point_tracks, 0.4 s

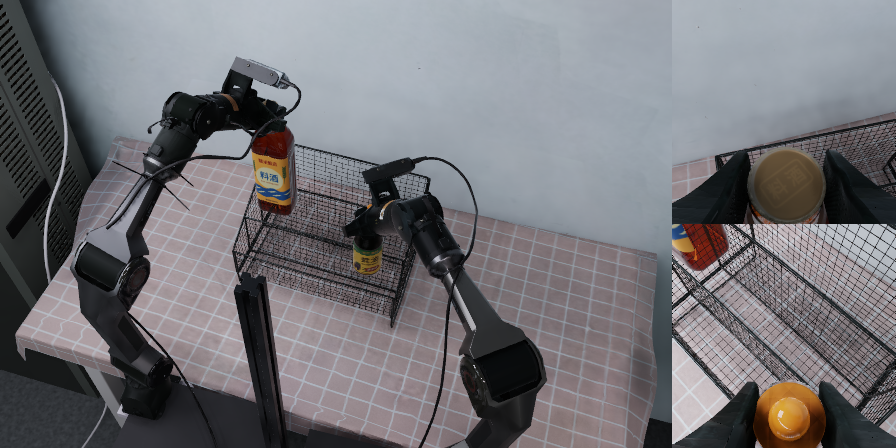R 60 -8 1204, -27 3 96, 91 -31 27, 30. L -117 -205 1185, 45 -19 87, 84 41 -34, 35. Camera 1223, 0 -64 -77
0: (392.4, 216.7, 1.088)
1: (356.5, 223.6, 1.197)
2: (381.4, 215.2, 1.210)
10: (231.1, 111.7, 1.080)
11: (283.0, 114.5, 1.175)
12: (258.1, 103.6, 1.194)

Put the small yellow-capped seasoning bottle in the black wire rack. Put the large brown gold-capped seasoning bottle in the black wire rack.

0: (394.8, 227.9, 1.123)
1: (366.5, 231.0, 1.235)
2: (376.2, 227.8, 1.241)
10: (235.9, 126.1, 1.113)
11: (278.7, 123.8, 1.214)
12: (269.8, 119.8, 1.221)
